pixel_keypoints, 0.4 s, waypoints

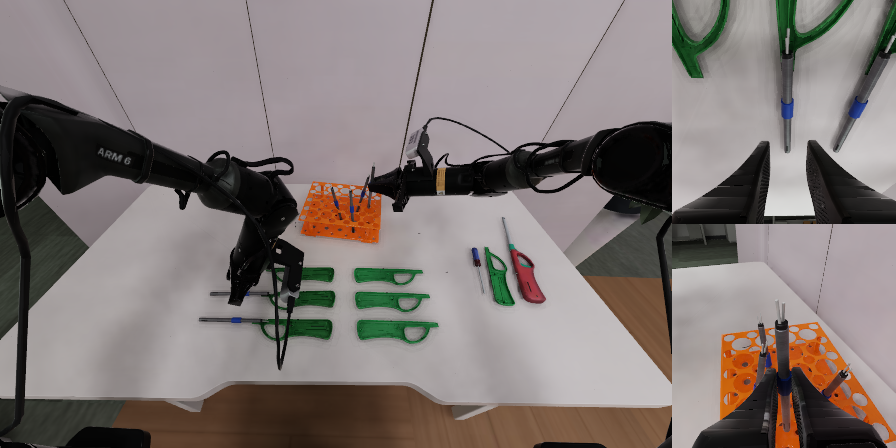R 90 -92 570, -88 -3 48, 37 -70 62, 9. L -187 112 485, -44 64 63, -1 70 -72, 23. Camera 479, 1 -71 -70

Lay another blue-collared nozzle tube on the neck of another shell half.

R595434493539442500541435490 L421531500403600496410568504
